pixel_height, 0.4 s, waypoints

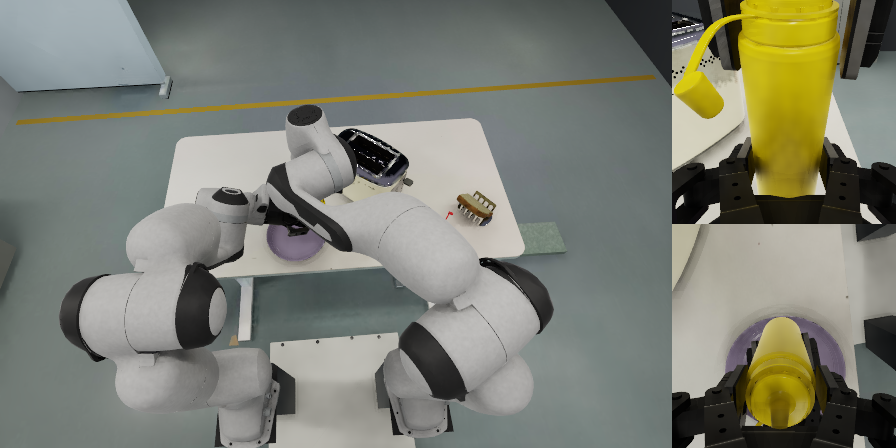R -71 817 508, 0 100 0, -12 0 -99, 48. L -75 897 509, 92 38 5, 6 0 -100, 42. Camera 1036, -2 88 48, 100 2 0

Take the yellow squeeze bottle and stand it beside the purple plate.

R316204219499500500530 L317218139500500500460
